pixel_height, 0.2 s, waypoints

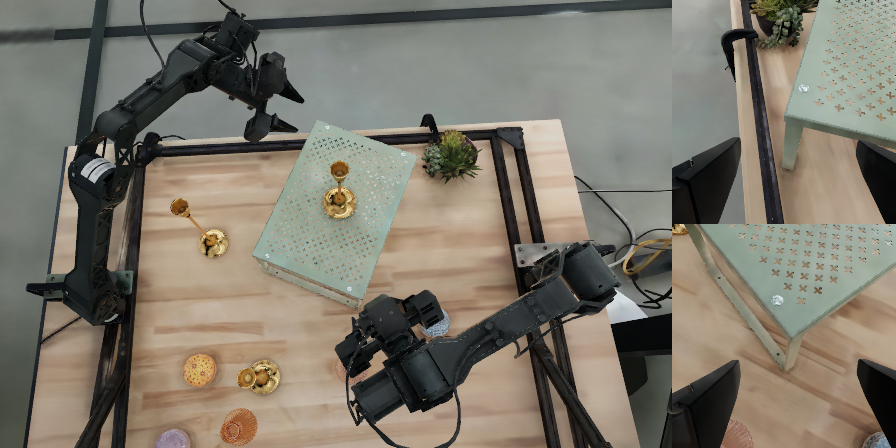R 64 826 105, -33 75 58, 86 -2 52, 68. L -88 821 509, 78 61 -13, -14 -3 -99, 68. Camera 995, 0 95 31, 100 0 0

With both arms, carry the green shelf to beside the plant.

R372312156500503499472 L298119158500500500472
